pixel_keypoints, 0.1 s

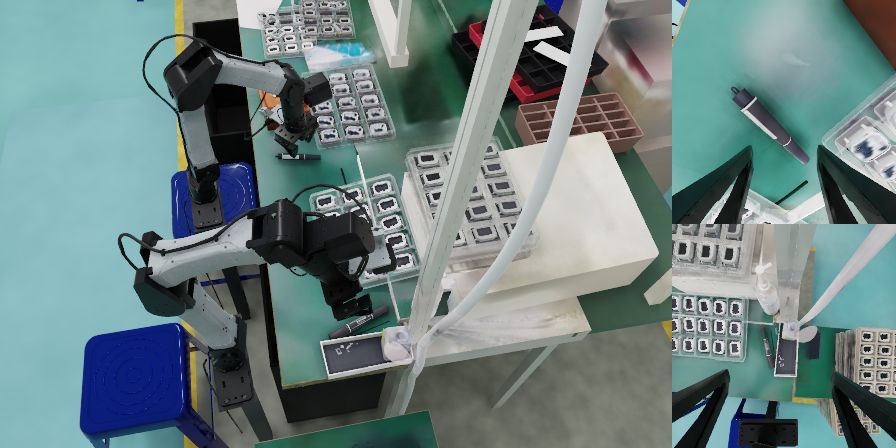R 41 109 988, 48 38 79, 24 81 -54, 98. L -100 -212 1516, 5 51 86, 62 -69 37, 61. Camera 1204, 0 -55 -84

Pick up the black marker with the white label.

L460343506471375505455401505
